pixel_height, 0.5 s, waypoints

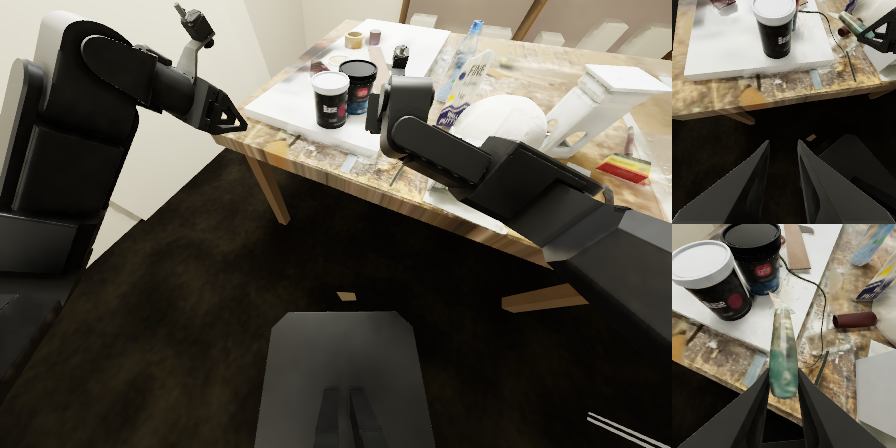R 116 271 442, 4 68 74, 100 2 -8, 29. L -193 211 351, 38 76 53, 82 -1 -58, 32. Base. Camera 418, 0 86 51, 100 0 0

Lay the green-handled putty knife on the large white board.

R352121113503507499490 L235122207500500500501 B500500500
